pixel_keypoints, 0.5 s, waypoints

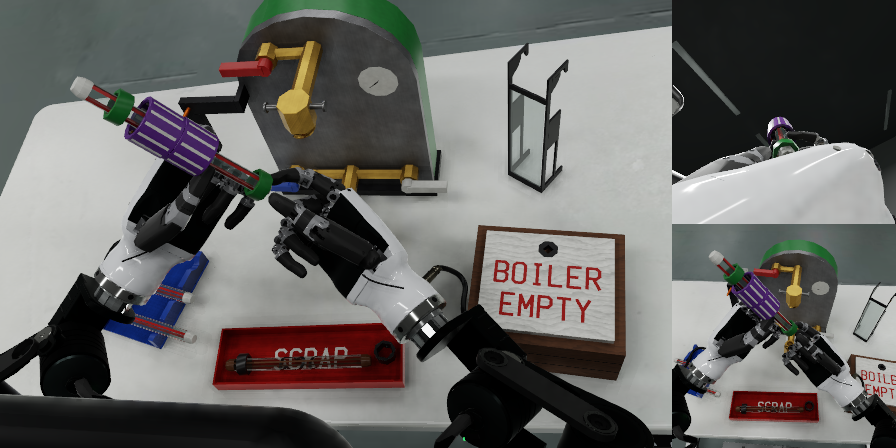R -54 -31 554, -60 -60 -53, -17 -56 81, 24, tips -42 127 187, -45 172 205, -49 122 152, -69 128 142, -89 134 133. L -101 -53 526, 45 -41 -79, 12 -85 51, 14, tips 37 103 197, 40 153 209, 44 111 154, 66 116 149, 87 119 142. Camera 714, -22 -54 -81

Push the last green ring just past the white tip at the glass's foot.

R512563497432468494427424501t500500500i500500500m500500500 L340497501379391494374420507t500499500i500500500
